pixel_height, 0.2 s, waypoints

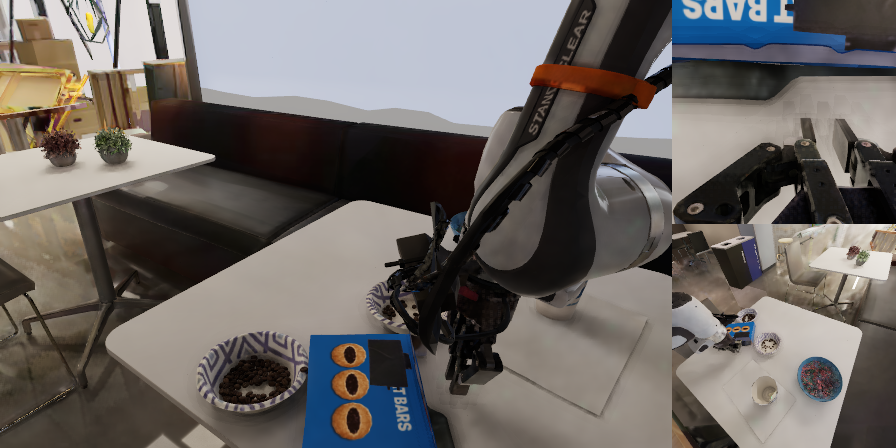R 155 413 423, -12 99 1, -1 -1 100, 20. Camera 445, 0 41 91, 100 1 0

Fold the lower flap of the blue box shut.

R474398024499501492499
